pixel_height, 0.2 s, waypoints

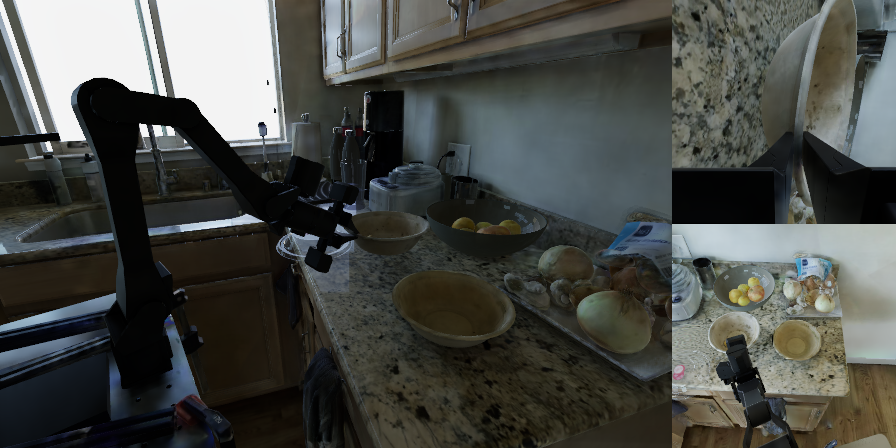R 31 280 666, 68 49 54, 38 -87 31, 4. Camera 397, -1 36 93, 100 3 0

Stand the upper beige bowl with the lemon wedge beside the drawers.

R354247085501500499496
